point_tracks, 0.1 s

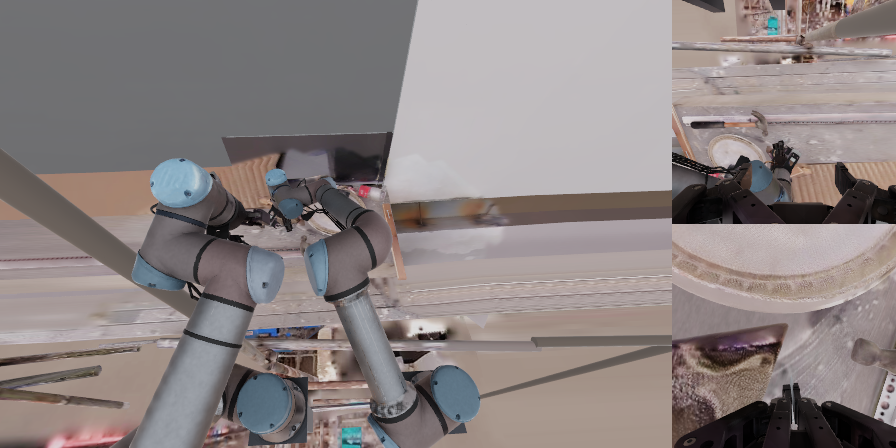R -214 23 1206, 1 63 78, 35 73 -59, 4. L -238 2 700, -1 20 98, -100 2 -1, 88. Camera 967, 0 -63 -78
0: (284.4, 211.4, 1.113)
1: (287.9, 227.1, 1.213)
2: (289.2, 231.0, 1.199)
10: (227.4, 213.6, 0.583)
11: (224.7, 225.2, 0.699)
12: (265.9, 224.2, 0.701)

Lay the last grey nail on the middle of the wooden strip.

0: (283.5, 206.9, 1.083)
1: (287.2, 223.6, 1.182)
2: (288.3, 227.0, 1.171)
